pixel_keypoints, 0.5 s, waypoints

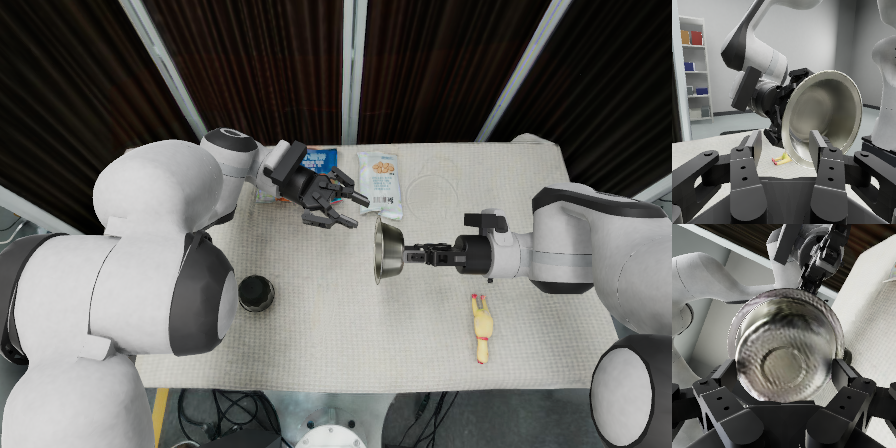R 125 56 722, -100 -1 -1, -1 -4 100, 83. L 38 -25 756, 88 43 -19, -47 80 -37, 43. Camera 882, 1 -41 -91

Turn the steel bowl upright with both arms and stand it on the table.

R630547497570549521563543477 L492463483539519485551484482
